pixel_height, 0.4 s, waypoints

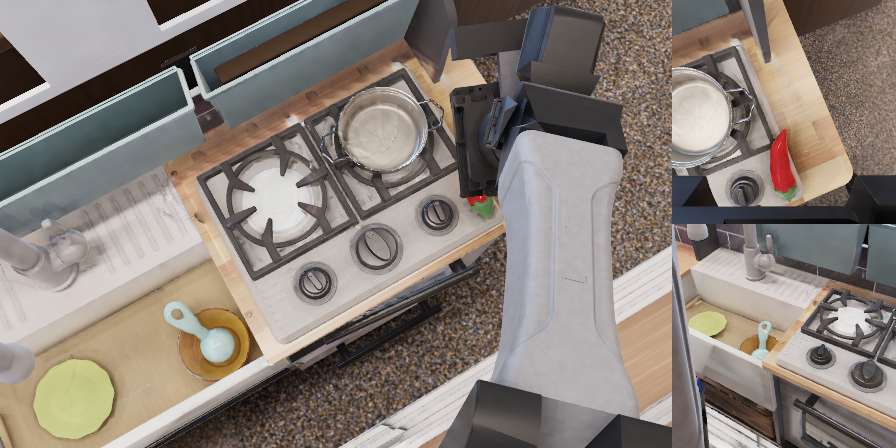R 157 686 213, -2 94 35, 99 -3 12, 35. Camera 767, 0 97 24, 100 0 0

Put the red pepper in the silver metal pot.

R496184078501482497501
